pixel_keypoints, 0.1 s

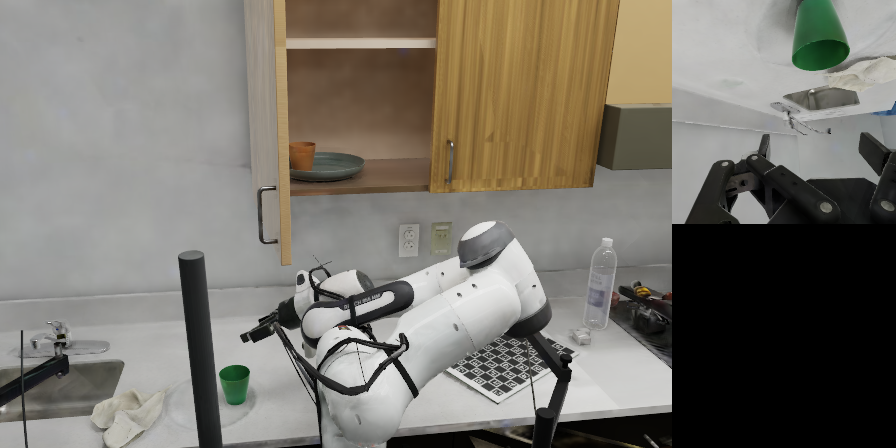R -209 264 1472, -81 39 44, -36 27 -89, 88. Camera 907, 0 -95 -32

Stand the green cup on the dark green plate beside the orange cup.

R447652507420661506400692506
